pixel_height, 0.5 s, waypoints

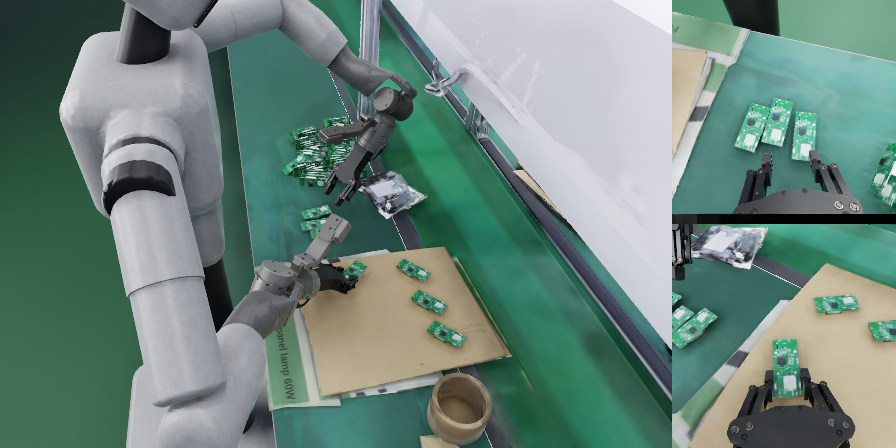R 21 827 755, 52 57 63, 77 0 -64, 31. L -7 806 994, -55 76 -34, -53 1 85, 43. Camera 869, 0 67 74, 100 0 0

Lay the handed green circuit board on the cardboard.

R346275042500500500489 L333195051501522500499
